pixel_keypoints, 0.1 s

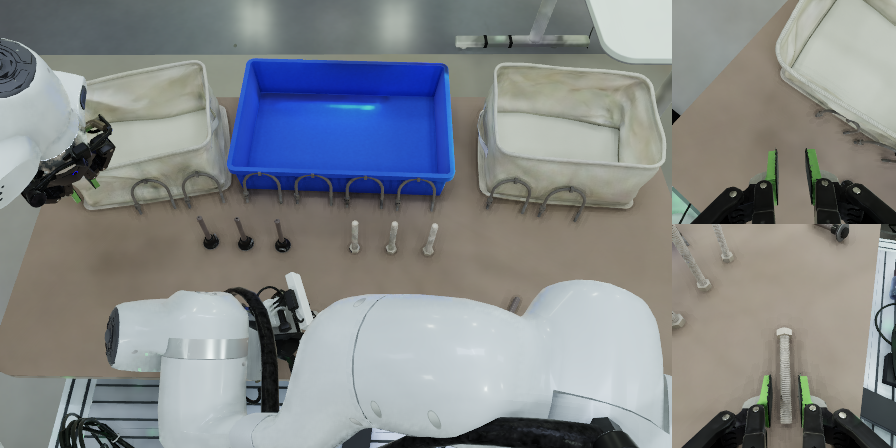R -14 172 855, 74 10 66, 31 82 -48, 26. L -388 -58 804, -23 23 94, 72 -61 33, 27. Camera 853, -2 -49 -87

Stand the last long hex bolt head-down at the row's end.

R431665502486639503496682501 L228402500260431499235456501
